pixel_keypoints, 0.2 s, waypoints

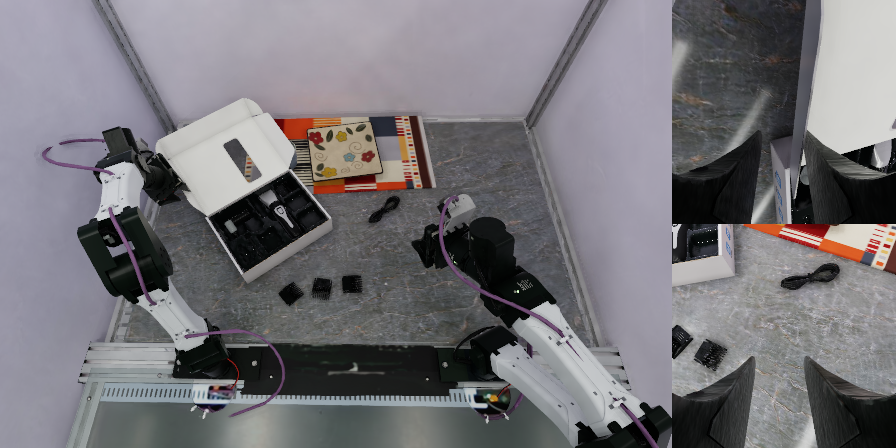R 190 33 851, -49 -45 74, 86 -37 35, 40. L -408 -84 1023, 6 -3 100, 77 -63 -7, 33. Camera 944, -3 -49 -87

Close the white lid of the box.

R627566499575530498598514501 L324444508356435506339457508
